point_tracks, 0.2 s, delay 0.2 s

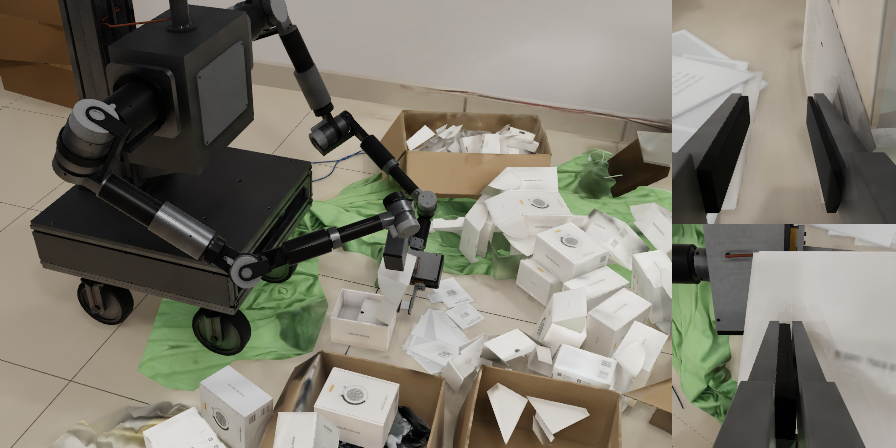R 166 76 1892, 13 43 89, -22 89 -40, 0. L 182 225 2012, -24 90 -36, -96 -16 25, 24. Camera 1387, 0 -83 -56
0: (399.4, 234.3, 1.785)
1: (402.8, 250.6, 1.896)
2: (401.3, 257.9, 1.888)
10: (413.5, 267.1, 2.056)
11: (396.4, 307.0, 2.017)
12: (412.4, 310.0, 2.007)

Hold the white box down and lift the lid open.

0: (402.4, 234.1, 1.785)
1: (404.9, 250.9, 1.896)
2: (403.4, 258.1, 1.888)
10: (414.2, 266.8, 2.055)
11: (397.3, 306.9, 2.016)
12: (413.6, 309.8, 2.005)
